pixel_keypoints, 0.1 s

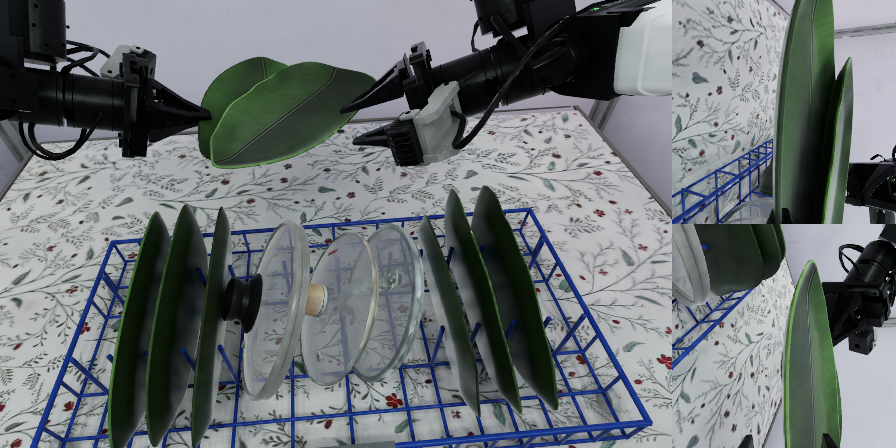R 23 -109 452, -91 22 36, -38 -80 -46, 35. L -168 -135 519, 87 -1 50, 37 -67 -65, 2. Camera 486, -3 -68 -73

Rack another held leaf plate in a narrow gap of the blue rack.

R631291507530378514511305508 L255320500368330503365348497
